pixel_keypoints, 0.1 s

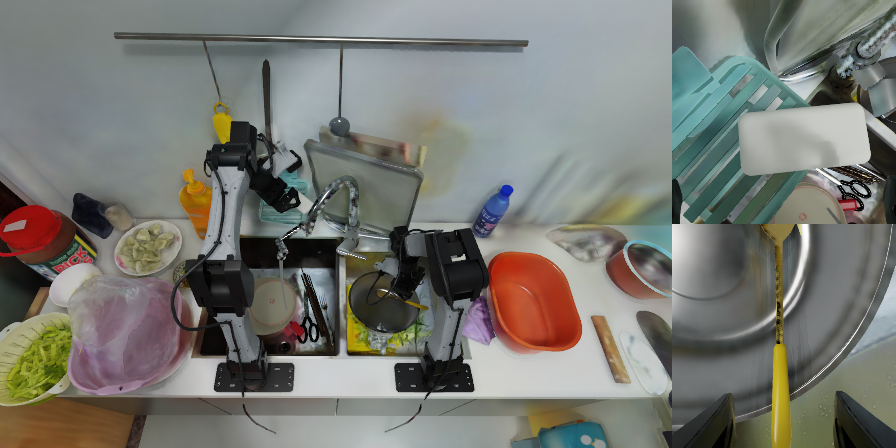R 226 212 1111, 14 65 75, 58 -66 47, 50. L -134 -84 909, 41 17 89, 67 61 -42, 98. Camera 1178, 2 -56 -83

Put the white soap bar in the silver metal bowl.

R573572501565617498577590502 L420431501463471501435432501
